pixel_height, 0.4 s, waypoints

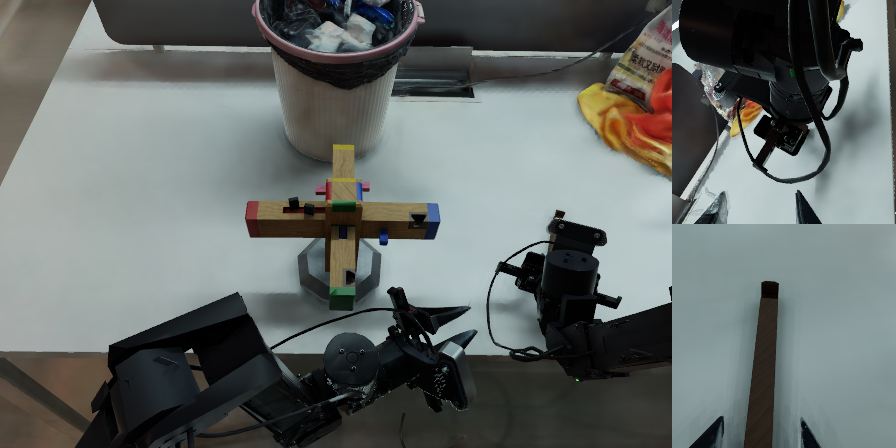R 358 696 428, 32 50 80, 93 0 -37, 35. L 180 624 291, 87 0 49, 34 71 -61, 31. Camera 716, 2 81 58, 100 -2 0

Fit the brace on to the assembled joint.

R551261012500498499499 L464323092500500500499
